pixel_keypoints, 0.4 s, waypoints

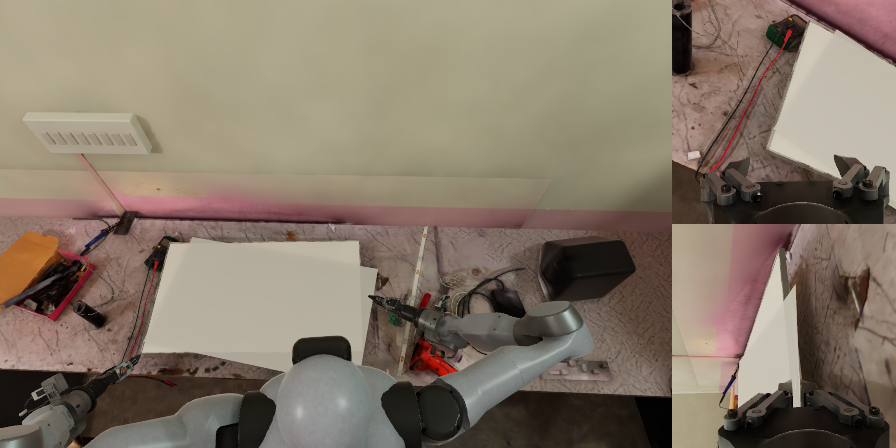R 118 246 1384, -80 -26 54, 33 58 75, 9. L -606 400 1204, 13 -19 97, 87 -44 -21, 89. Camera 1360, -3 -55 -83

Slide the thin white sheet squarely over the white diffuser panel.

R565618500533599502534602496 L265740500309693499278716501
